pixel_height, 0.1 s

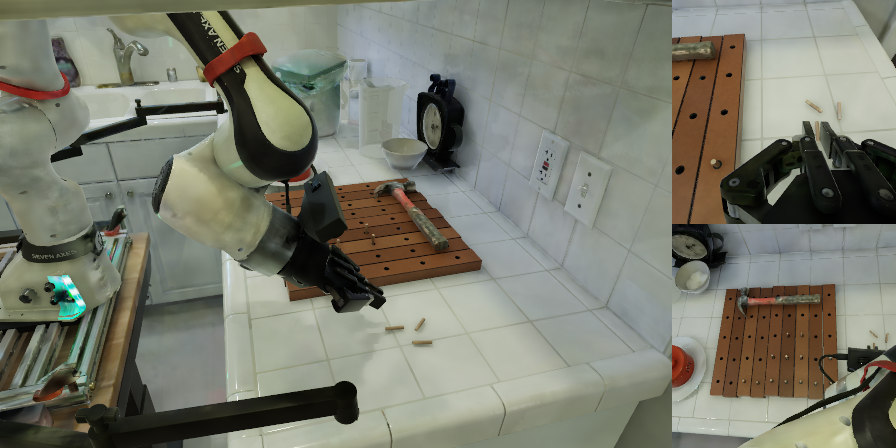R 59 440 514, 77 62 14, 17 2 -99, 15. Camera 500, 0 52 86, 100 0 0

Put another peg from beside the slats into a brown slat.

R378310044499505499499
